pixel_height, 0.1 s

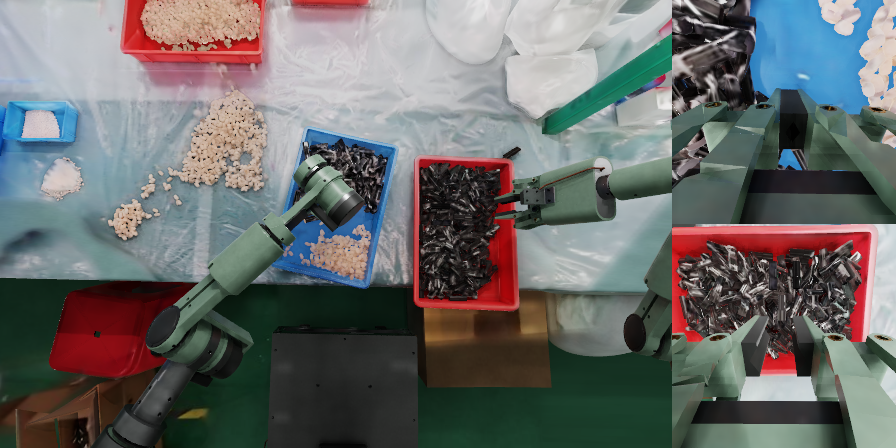R 353 659 116, -29 96 1, 4 0 100, 21. L 2 812 137, 12 99 -1, -24 1 -97, 0. Camera 834, 0 99 12, 100 0 0

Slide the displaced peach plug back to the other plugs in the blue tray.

R502209173500500500499 L335213020499499500500
